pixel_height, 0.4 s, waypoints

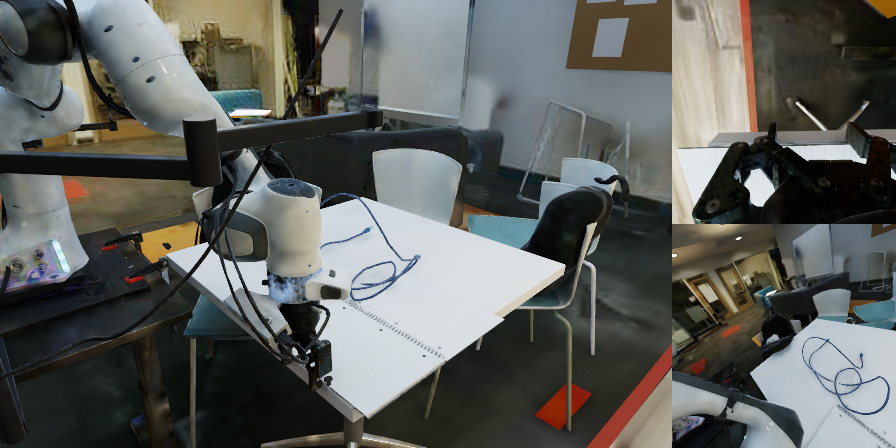R -65 534 635, 1 100 0, -64 1 77, 79. Camera 534, 0 37 93, 100 1 0

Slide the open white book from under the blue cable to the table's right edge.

R284346070500498501499
